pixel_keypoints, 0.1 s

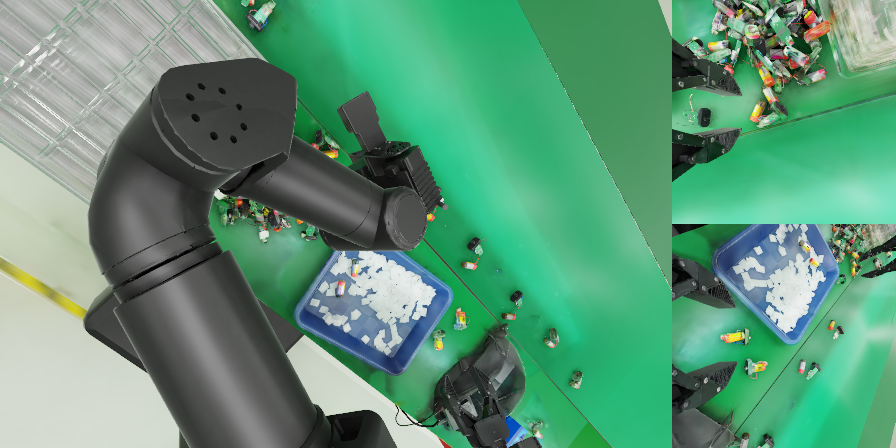R 294 349 928, -31 -79 54, 93 -14 33, 75. L 14 -110 751, -35 -22 91, 82 -53 19, 47. Camera 758, 36 21 -91

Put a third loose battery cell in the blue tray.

R649799500606728499640712501 L525417536514395531485423530
